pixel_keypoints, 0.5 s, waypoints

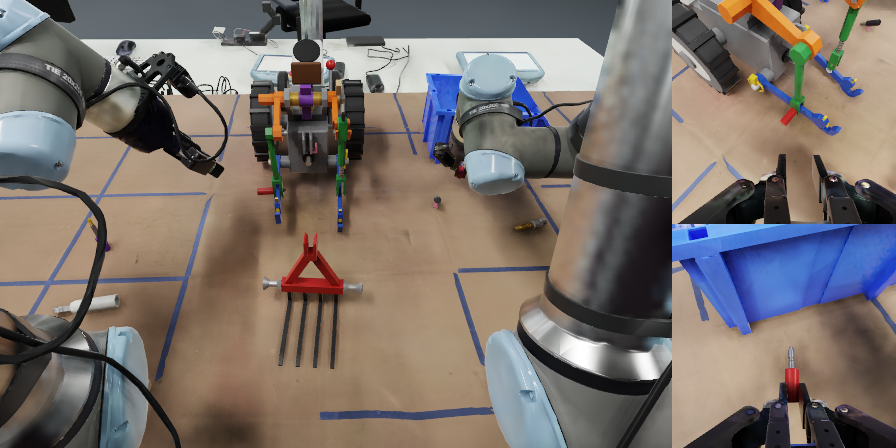R 275 -117 855, 17 30 94, 94 22 -24, 13. L -208 -97 649, 42 31 85, 67 53 -52, 26. Camera 562, 1 -71 -70

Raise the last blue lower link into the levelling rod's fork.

R606368453580428440588423457 L476442557497459588476452557
